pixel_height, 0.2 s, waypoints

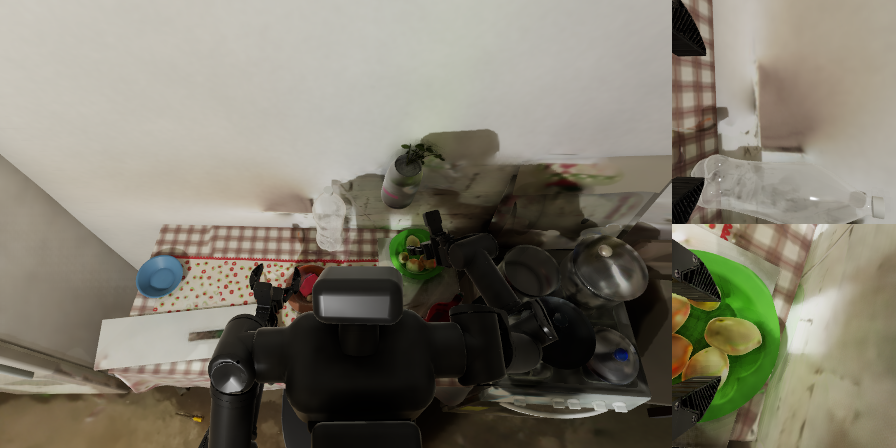R 295 1306 634, -14 86 49, 96 -1 28, 72. L -194 1221 526, 12 27 96, 99 -1 -12, 105. Camera 1399, -1 87 49, 100 1 0

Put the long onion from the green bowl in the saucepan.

R419246089499498500501
